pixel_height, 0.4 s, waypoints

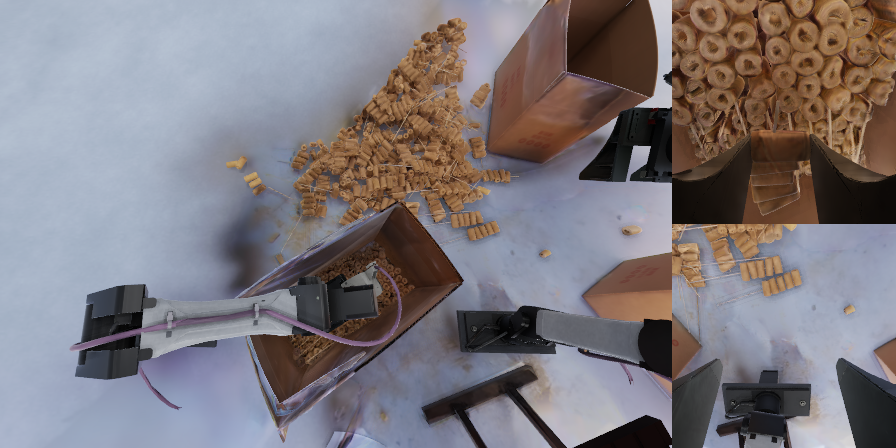R 467 414 213, -1 89 46, 100 2 -2, 87. L -25 686 -12, 20 98 6, 50 -5 -87, 41. Camera 830, -1 96 28, 100 1 0

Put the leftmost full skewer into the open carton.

R614172416 L323307124502499507493
